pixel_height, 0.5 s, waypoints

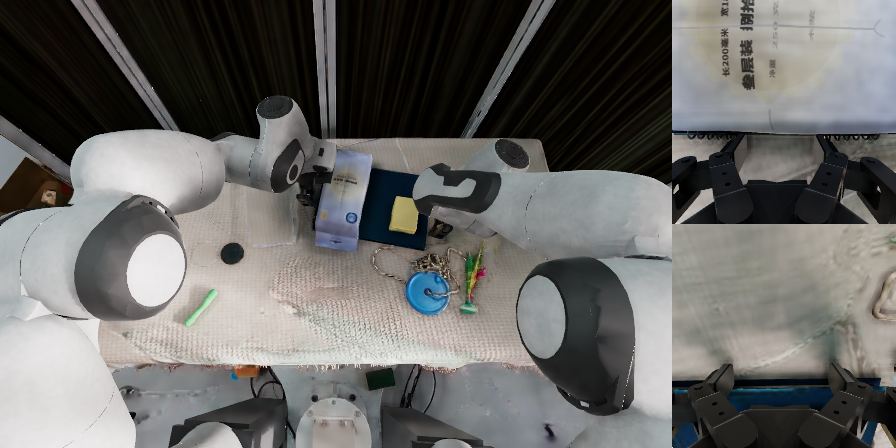R 259 868 376, -18 98 4, -20 0 -98, 85. L -50 861 448, 18 98 -3, -19 1 -98, 60. Camera 879, 1 93 38, 100 -1 0

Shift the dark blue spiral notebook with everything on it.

R422210044500499501500 L327186070499500497499
